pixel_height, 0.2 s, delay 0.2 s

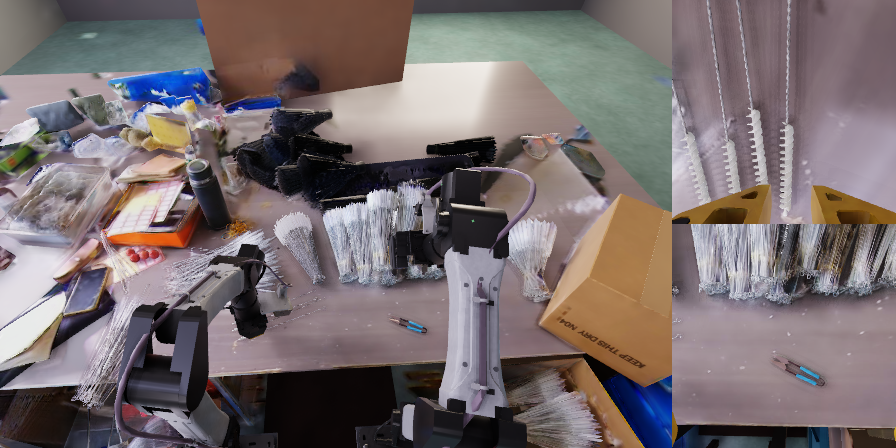R 174 552 404, -5 88 47, 100 2 6, 94. L -204 810 372, -1 100 -2, 41 -2 -91, 16. Camera 854, 0 75 66, 100 0 0

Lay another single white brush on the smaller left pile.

R425254302 L255327044500501500499
